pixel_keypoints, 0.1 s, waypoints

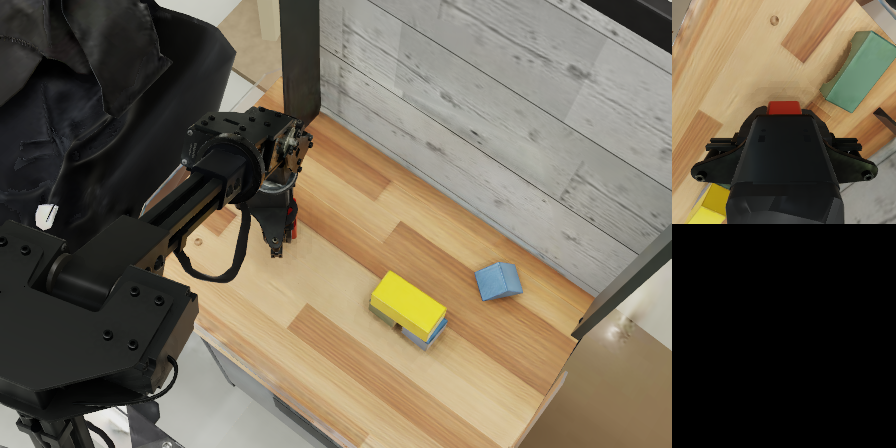R -50 -7 777, 0 37 93, -1 -93 37, 29. Camera 764, 0 -36 -93

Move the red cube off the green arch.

R448389514454492519454462505
